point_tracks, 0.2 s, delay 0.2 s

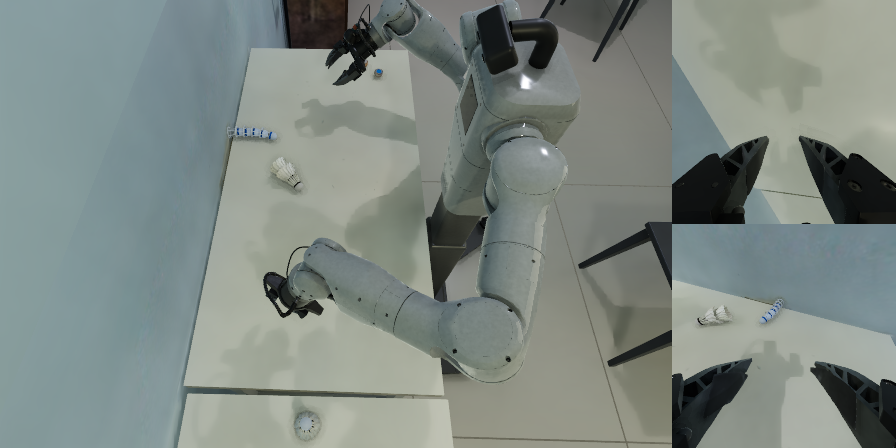R -8 -472 1248, -77 51 38, -33 -83 45, 79. L -131 198 953, -40 44 80, 83 55 11, 39. Camera 982, 0 -50 -87
0: (363.8, 47.9, 1.202)
1: (338.8, 84.5, 1.226)
2: (328.5, 63.9, 1.270)
10: (297.4, 291.1, 0.857)
11: (291.8, 312.8, 0.956)
12: (271.0, 299.8, 0.950)

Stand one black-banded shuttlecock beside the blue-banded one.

10: (304.2, 231.0, 0.936)
11: (299.5, 233.4, 1.057)
12: (279.6, 224.1, 1.035)
